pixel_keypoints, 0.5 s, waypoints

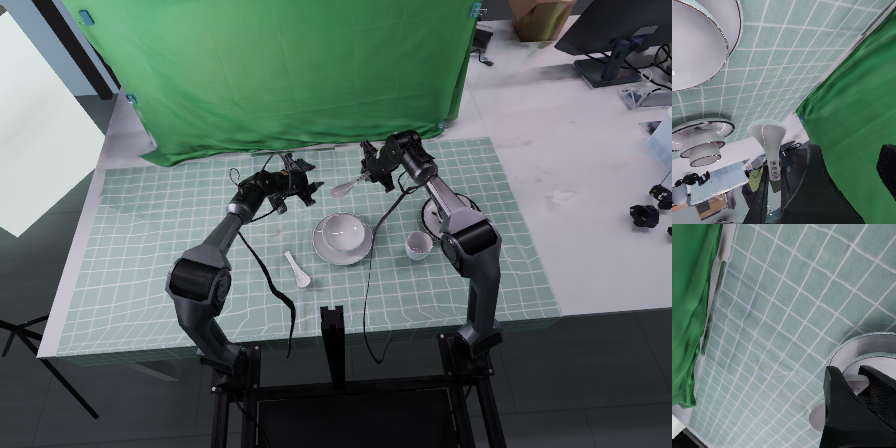R 87 -136 1035, -28 18 94, 48 88 -2, 16. L -58 -127 1016, 54 -21 82, -45 -89 7, 43. Camera 1022, -2 -50 -86

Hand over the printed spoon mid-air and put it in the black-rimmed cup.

R567401481552416488558430487 L427424501445388504467445501
